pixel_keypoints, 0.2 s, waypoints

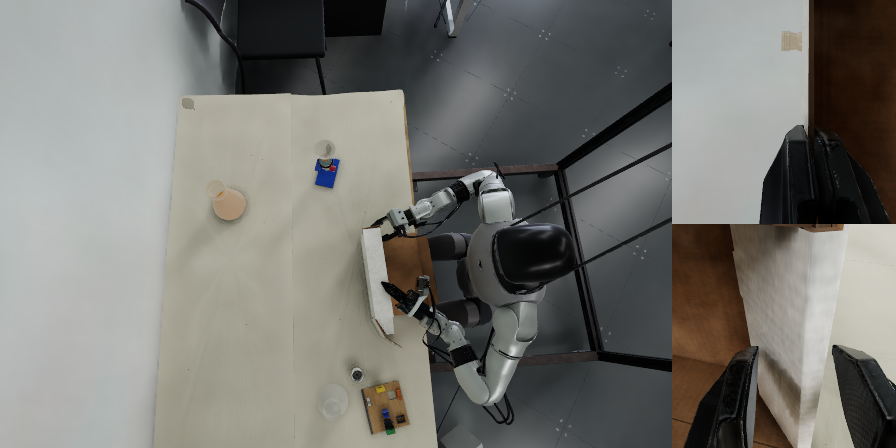R 114 32 1105, -89 43 15, -39 -88 27, 36. L 134 167 1004, -81 -57 15, 1 25 97, 2. Camera 1143, 0 -25 -97

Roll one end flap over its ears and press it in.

R576499496538526503535504500 L586630504549590498550590506
